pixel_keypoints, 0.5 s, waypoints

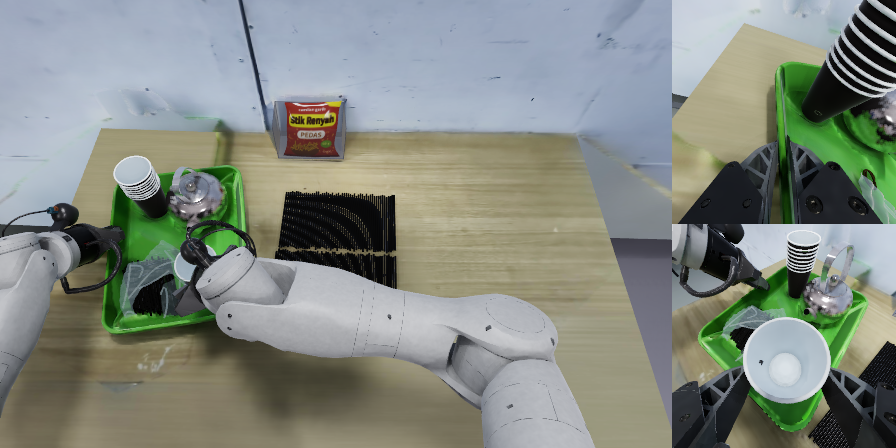R -235 86 772, -47 0 88, 69 -63 37, 65. L -457 14 910, 11 -20 97, 97 -20 -15, 10. Camera 832, 0 -50 -87

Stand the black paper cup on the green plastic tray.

R388605569356614564388571558 L243532500287509501278511499
